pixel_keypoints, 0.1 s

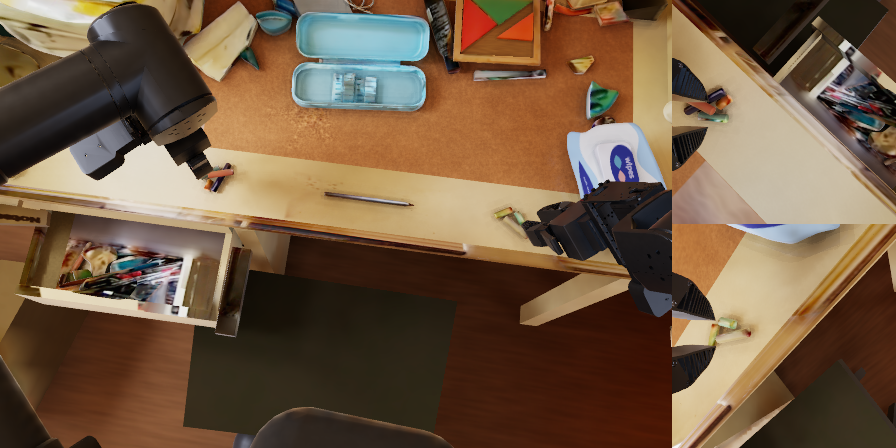R 298 -1 917, -23 -3 97, -80 57 -17, 21. L -210 -93 941, 1 28 96, -56 -80 23, 21. Camera 950, 0 -28 -96

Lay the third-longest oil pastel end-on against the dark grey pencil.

R747493509703482507687506507 L363354509377390508382422507
